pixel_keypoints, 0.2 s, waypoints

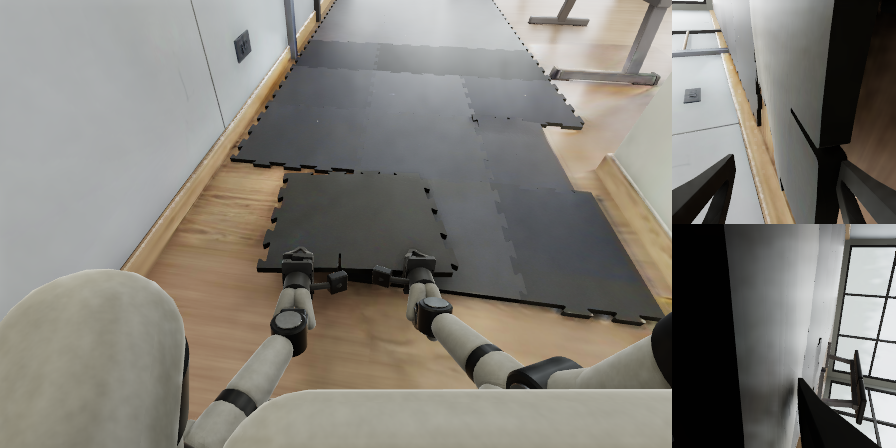R 198 84 858, 2 -46 89, 0 -89 -46, 25. L -85 90 809, -1 -42 91, -1 91 42, 61. Base. Camera 753, 0 -70 -71

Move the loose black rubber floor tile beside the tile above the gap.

R585592502575554495576544509 L463591497468565495467526496 B500500500
